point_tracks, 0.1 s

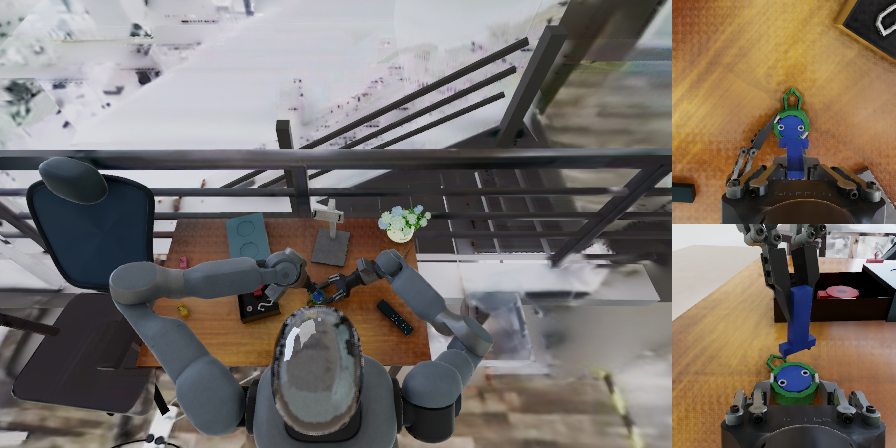R -60 267 1329, -83 45 32, -23 -81 54, 52. L -72 221 1256, 27 33 91, -69 -59 41, 18. Camera 1268, -1 -55 -84
0: (347.2, 283.4, 1.291)
1: (321.9, 305.3, 1.310)
2: (317.8, 287.5, 1.349)
10: (303.6, 281.0, 1.147)
11: (311.9, 283.7, 1.263)
12: (319.1, 290.8, 1.248)

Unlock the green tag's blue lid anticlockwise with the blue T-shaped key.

0: (347.1, 283.3, 1.292)
1: (320.6, 300.2, 1.321)
2: (318.9, 292.6, 1.338)
10: (303.7, 282.2, 1.151)
11: (313.7, 286.2, 1.264)
12: (317.5, 290.1, 1.256)
